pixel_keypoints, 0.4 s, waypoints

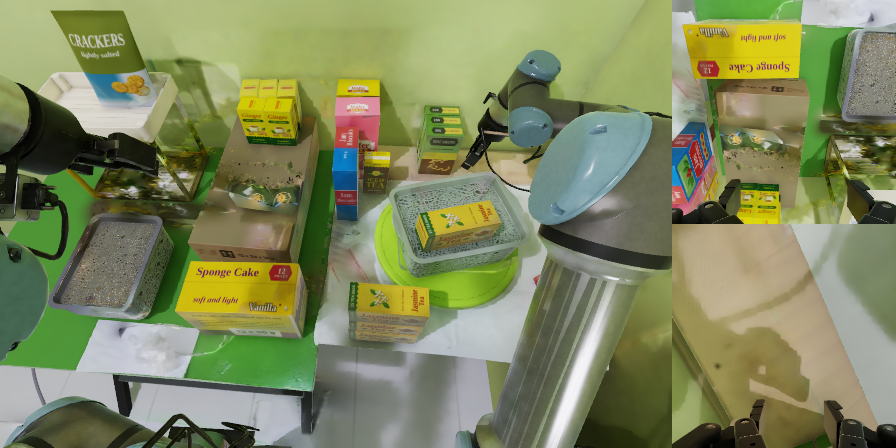R 372 -181 969, -13 44 89, -53 73 -44, 51. L -292 -77 478, 6 9 99, -100 -2 6, 87. Camera 771, -4 -53 -85

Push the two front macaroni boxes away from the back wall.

R654364506635395503628418507 L213373500251416500329418500
